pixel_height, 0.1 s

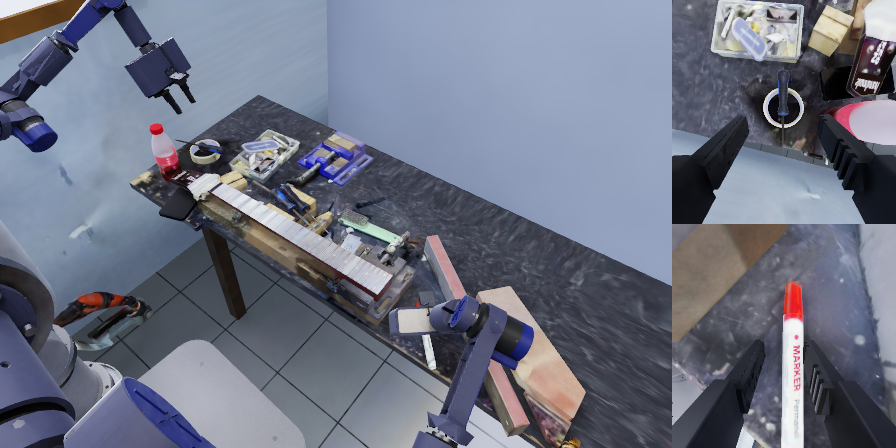R 173 787 449, -2 89 45, 100 0 6, 28. L -404 642 1022, 40 90 -18, -41 0 -91, 50. Camera 806, 0 74 68, 100 0 0

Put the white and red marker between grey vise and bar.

R422322027500500500501 L184104164500500500499
